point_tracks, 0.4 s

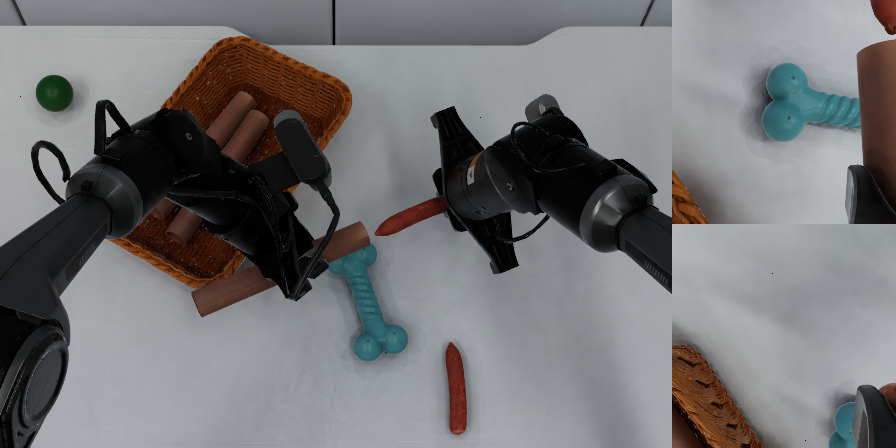R 118 -24 926, -16 11 98, 37 93 -4, 11. L -27 29 900, 52 37 77, 41 69 -60, 26. Camera 931, 0 -46 -89
0: (492.6, 182.0, 0.808)
1: (447.8, 186.0, 0.926)
2: (459.5, 214.8, 0.925)
10: (233.6, 206.7, 0.807)
11: (317.2, 270.8, 0.886)
12: (298.8, 237.1, 0.914)

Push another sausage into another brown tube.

0: (492.6, 181.6, 0.808)
1: (448.6, 187.4, 0.926)
2: (458.5, 212.1, 0.925)
10: (233.0, 208.0, 0.804)
11: (316.3, 271.5, 0.884)
12: (299.9, 240.7, 0.909)
